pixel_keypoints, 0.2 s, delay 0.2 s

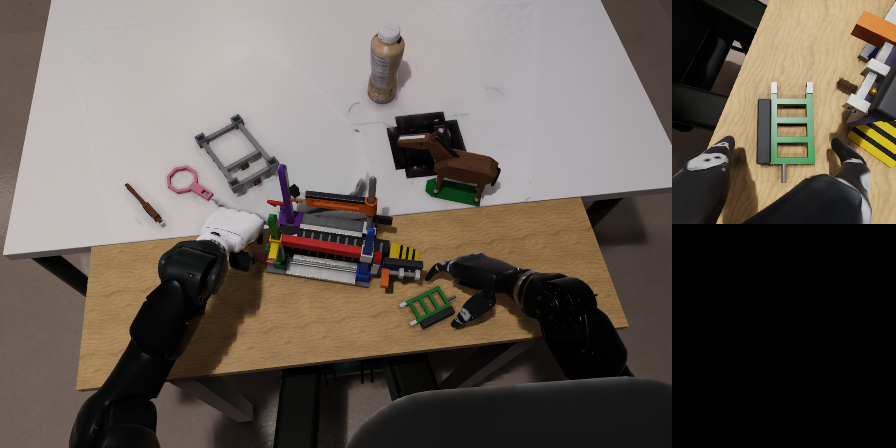R 179 128 871, -45 59 67, -43 -80 42, 77, tips 0 71 174, -2 160 178, -14 100 120, -32 100 120, -50 102 118. L -137 46 890, 18 46 87, 16 -88 44, 26, tips -1 100 164, -5 143 174, 7 102 116, 26 106 115, 44 111 111. Camera 872, 0 -45 -90

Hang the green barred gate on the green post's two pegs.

R646559507615651508588582505t500500500i500500500r500500500 L397491500425520502419560499t500500500i500500500
